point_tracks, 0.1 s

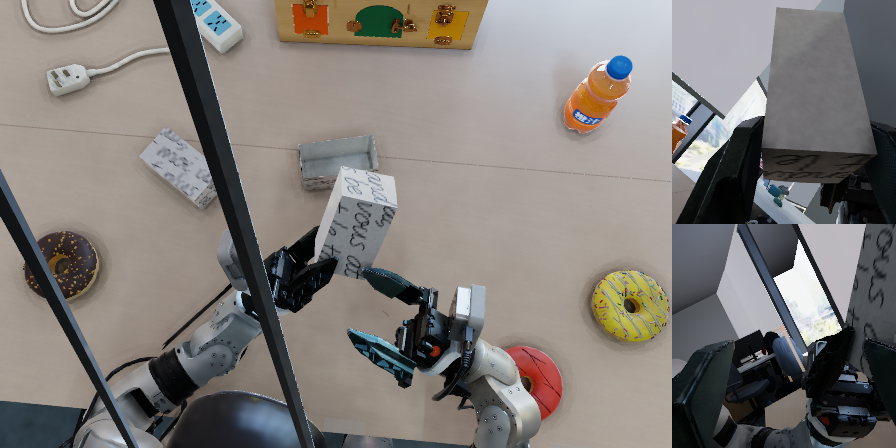R 29 82 677, -81 -51 -30, 19 -70 69, 73. L -5 25 724, 68 -54 -50, -6 64 -77, 52. Camera 917, 0 -29 -96
0: (453.2, 356.9, 0.713)
1: (356.5, 342.0, 0.645)
2: (370.9, 269.8, 0.710)
10: (262.6, 299.8, 0.784)
11: (329.0, 269.5, 0.696)
12: (333.3, 225.5, 0.751)

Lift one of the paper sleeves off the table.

0: (454.6, 351.3, 0.715)
1: (357.9, 330.7, 0.650)
2: (374.6, 261.9, 0.716)
10: (259.7, 309.4, 0.776)
11: (317.7, 282.6, 0.681)
12: (327.7, 237.5, 0.732)
